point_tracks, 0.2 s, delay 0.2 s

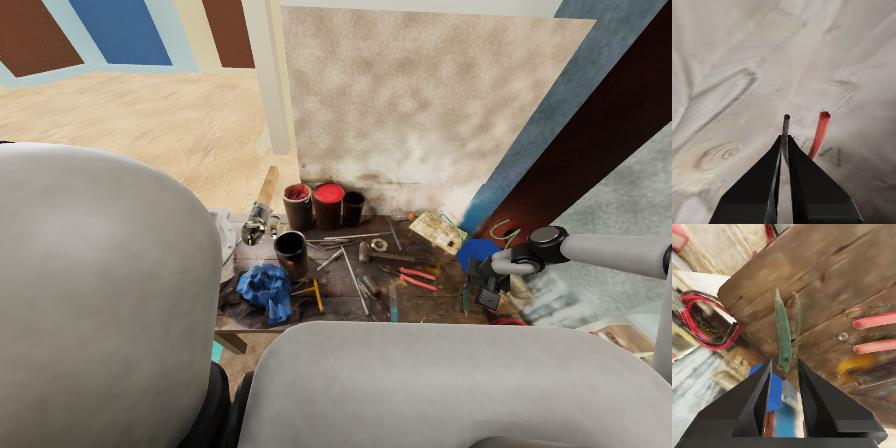R 422 198 621, -3 69 73, -86 -39 34, 31. L -422 136 589, -4 65 76, -99 10 -13, 7. Base. Camera 614, 3 -69 -73
0: (495.8, 267.5, 0.534)
1: (481.2, 292.2, 0.612)
2: (463.4, 284.0, 0.629)
10: (168.4, 247.4, 0.498)
11: (187.7, 270.9, 0.588)
12: (197.7, 269.8, 0.591)
base: (0.000, 0.000, 0.000)

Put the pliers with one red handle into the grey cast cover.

0: (495.8, 267.4, 0.534)
1: (481.4, 292.3, 0.612)
2: (463.2, 283.9, 0.629)
10: (168.9, 247.9, 0.500)
11: (185.4, 271.7, 0.588)
12: (200.5, 269.9, 0.593)
